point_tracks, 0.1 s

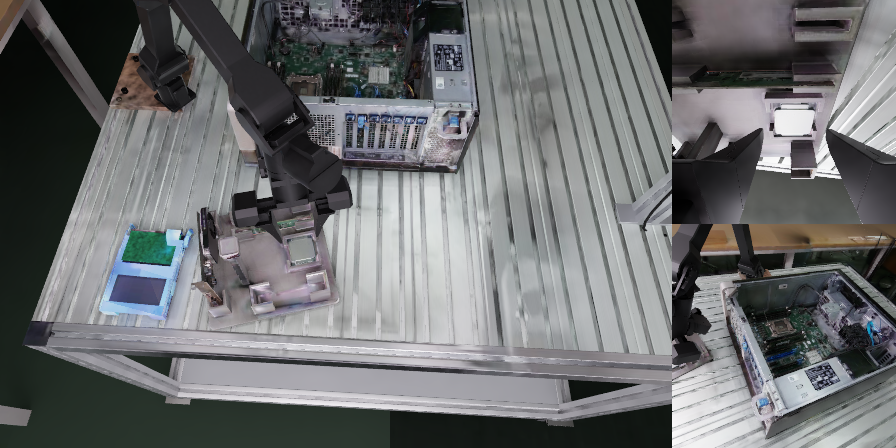R -64 17 772, 8 74 67, 98 -18 8, 57. Camera 749, 0 -46 -89
0: (287.5, 176.5, 0.692)
1: (275.7, 238.1, 0.769)
2: (320.6, 229.9, 0.775)

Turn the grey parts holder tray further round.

0: (280.5, 162.2, 0.667)
1: (269.2, 224.8, 0.748)
2: (315.9, 222.1, 0.744)
